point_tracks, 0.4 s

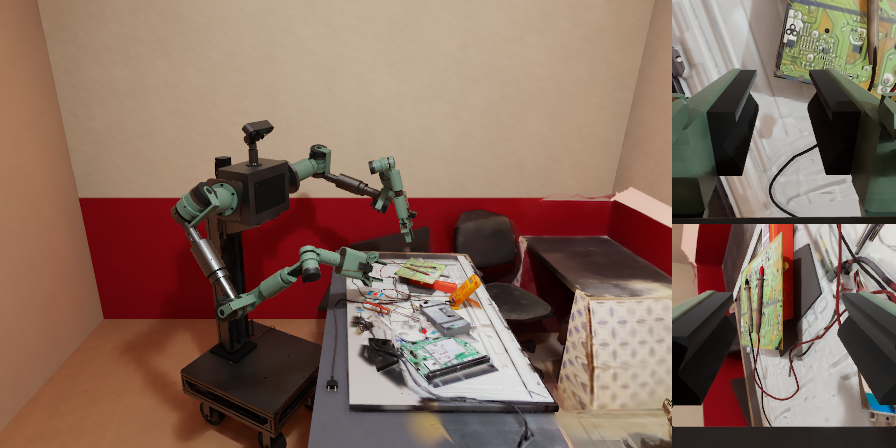R 166 174 1606, 78 25 58, -25 97 -8, 50. L 315 57 1893, 26 93 24, -33 32 -89, 25. Base. Head 0 40. Camera 874, 0 -94 -34
0: (356.9, 265.3, 1.536)
1: (383.9, 262.4, 1.608)
2: (379.2, 281.1, 1.603)
10: (403.1, 210.9, 1.864)
11: (408.3, 239.0, 1.873)
12: (410.2, 235.3, 1.914)
base: (0.000, 0.000, 0.000)
head: (0.000, 0.697)

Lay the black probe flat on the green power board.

0: (356.9, 265.2, 1.536)
1: (384.0, 262.1, 1.609)
2: (379.2, 281.3, 1.603)
10: (402.8, 210.6, 1.866)
11: (408.0, 238.7, 1.875)
12: (409.9, 235.0, 1.915)
